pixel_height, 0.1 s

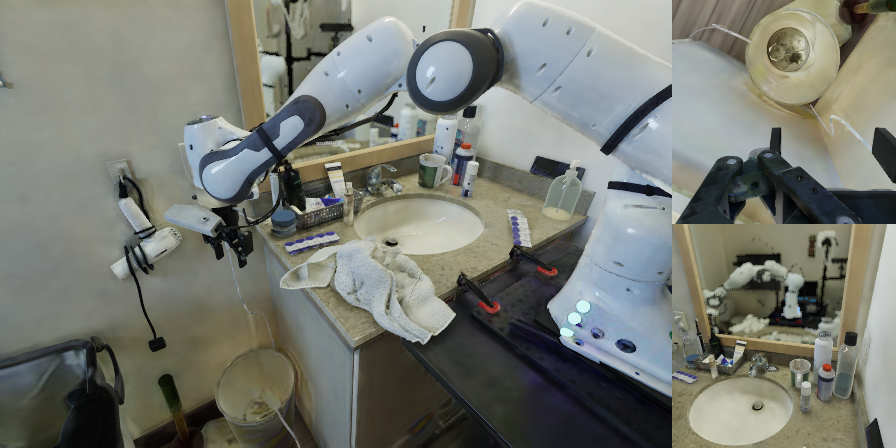R -264 491 656, 0 100 0, -89 0 45, 69. Camera 498, 0 51 86, 100 0 0

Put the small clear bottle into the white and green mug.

R232238071499500499500
